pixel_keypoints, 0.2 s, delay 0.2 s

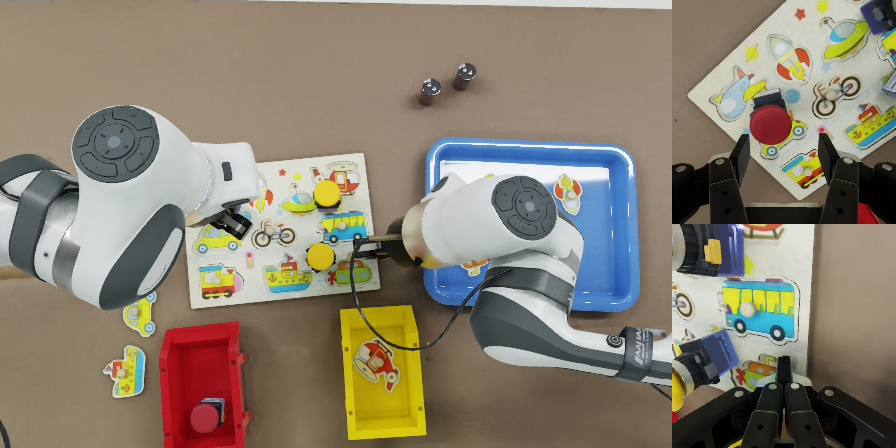R 50 45 850, -43 17 89, 90 -4 44, 1. L -169 -15 775, 3 15 99, 83 55 -11, 59. Camera 867, 1 -14 -99

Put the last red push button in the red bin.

R570528520526544520535543517 L359450523401496521360454518
